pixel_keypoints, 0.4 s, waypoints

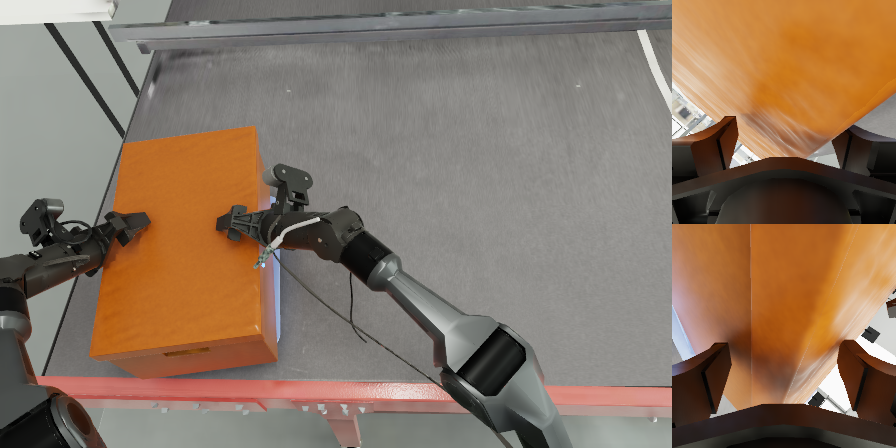R -153 6 812, -70 -2 72, -70 -17 -69, 84. L -358 18 811, 37 -30 88, -73 50 47, 85. Camera 867, -7 -51 -85

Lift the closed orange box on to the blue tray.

R455507494435510496382493489 L237553504284537503314492501
